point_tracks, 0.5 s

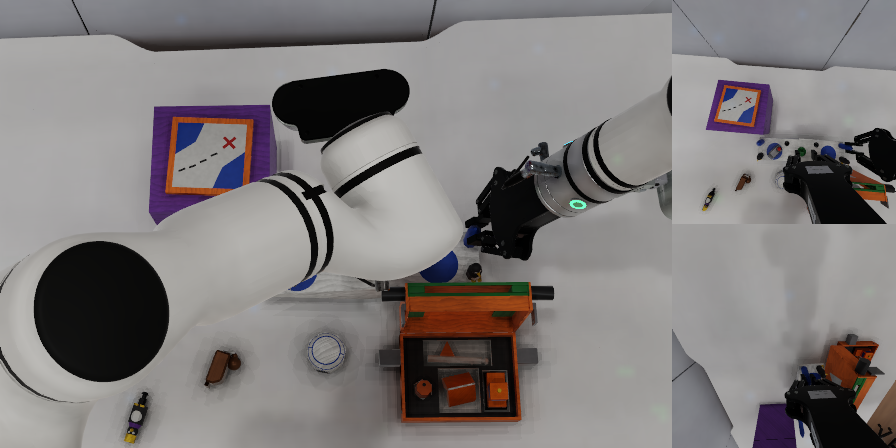R 141 7 896, -42 31 86, 5 95 -32, 13. L 24 15 853, -2 13 99, 99 -12 3, 29. Camera 931, 0 -31 -95
0: (553.6, 190.5, 0.794)
1: (476.7, 215.7, 0.901)
2: (479.9, 247.2, 0.891)
10: (367.7, 224.0, 0.734)
11: (386.9, 237.0, 0.854)
12: (335.8, 243.0, 0.852)

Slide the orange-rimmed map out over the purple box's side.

0: (553.3, 190.7, 0.794)
1: (477.0, 222.0, 0.899)
2: (479.0, 241.1, 0.893)
10: (294.5, 162.5, 0.707)
11: (340.3, 166.5, 0.827)
12: (259.7, 170.8, 0.826)
